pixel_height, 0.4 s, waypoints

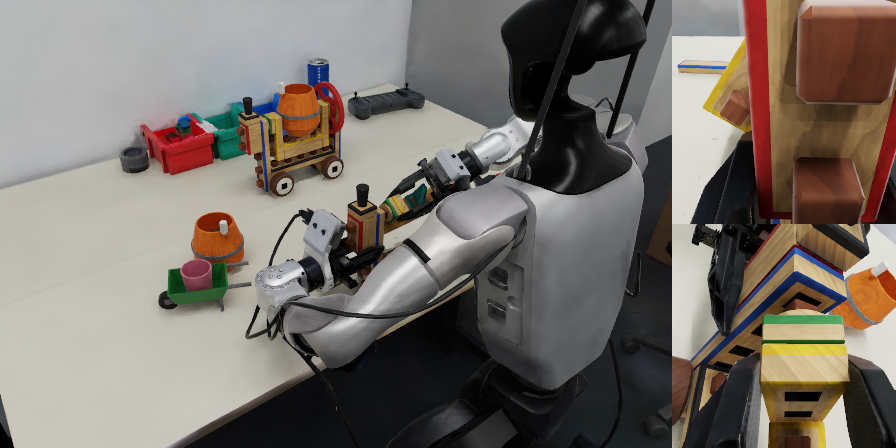R 96 468 729, -86 43 -28, -50 -58 65, 31. L 54 521 702, 80 -1 60, 60 0 -80, 31. Camera 625, 0 57 82, 100 0 0

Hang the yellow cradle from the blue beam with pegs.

R396207157500500501469 L371245104500500500469
